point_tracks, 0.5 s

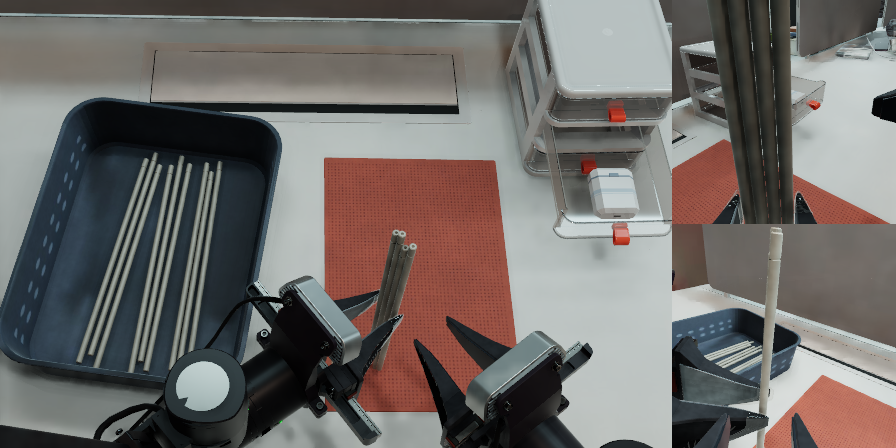R 87 96 725, -60 -69 41, 80 -54 27, 28. L 38 78 779, 79 -49 37, 61 70 -37, 24. Camera 861, 5 -49 -87
0: (544.5, 459.5, 0.676)
1: (419.1, 359.4, 0.718)
2: (464.8, 325.4, 0.731)
10: (267.2, 390.2, 0.735)
11: (395.0, 332.1, 0.771)
12: (363.3, 295.0, 0.787)

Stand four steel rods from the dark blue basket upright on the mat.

0: (534.2, 444.4, 0.677)
1: (411.6, 342.6, 0.719)
2: (457.0, 310.2, 0.731)
10: (267.0, 390.8, 0.740)
11: (387.5, 320.1, 0.772)
12: (373.3, 303.0, 0.779)
